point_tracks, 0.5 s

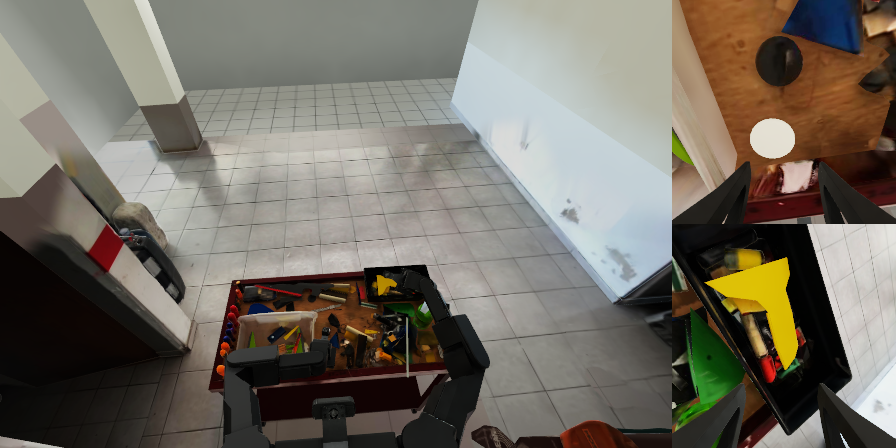R 293 256 1244, 0 21 98, 34 -92 20, 52. L -50 561 1149, 3 67 74, 99 6 -10, 49. Camera 1264, -2 -70 -72
0: (409.6, 282.0, 1.127)
1: (400.2, 290.1, 1.237)
2: (405.1, 274.4, 1.252)
10: (321.6, 352.7, 1.060)
11: (332.2, 363.4, 1.146)
12: (315.4, 361.5, 1.153)

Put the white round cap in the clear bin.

0: (409.6, 282.0, 1.127)
1: (400.2, 290.2, 1.237)
2: (405.1, 274.3, 1.252)
10: (320.5, 353.3, 1.078)
11: (331.0, 363.4, 1.165)
12: (314.1, 361.6, 1.171)
